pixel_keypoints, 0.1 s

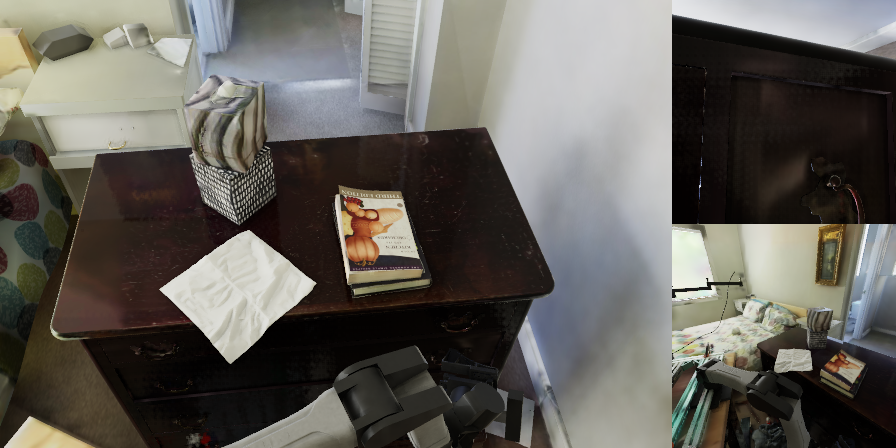R 227 279 1130, 36 -38 85, 6 92 38, 59. Camera 860, 0 -67 -74

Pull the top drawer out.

R628755466637664465633717473
